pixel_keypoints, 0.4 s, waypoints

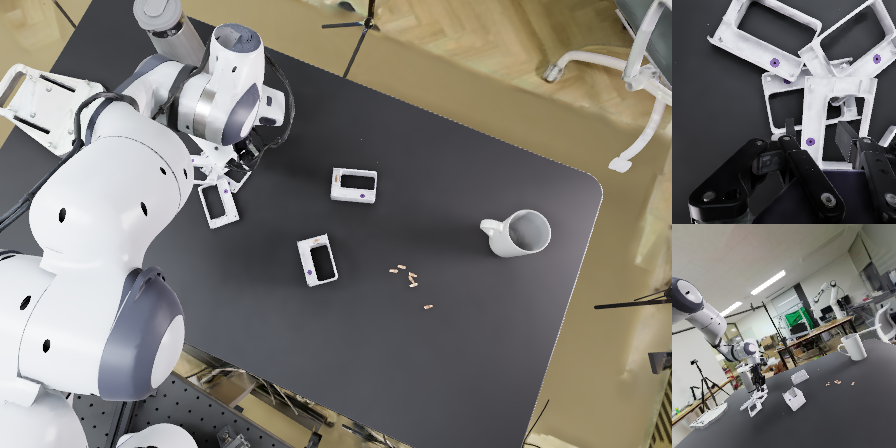R -221 -151 974, -22 37 90, -69 -71 13, 43. Camera 964, 0 -20 -98

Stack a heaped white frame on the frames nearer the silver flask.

R399355507410417507389384508
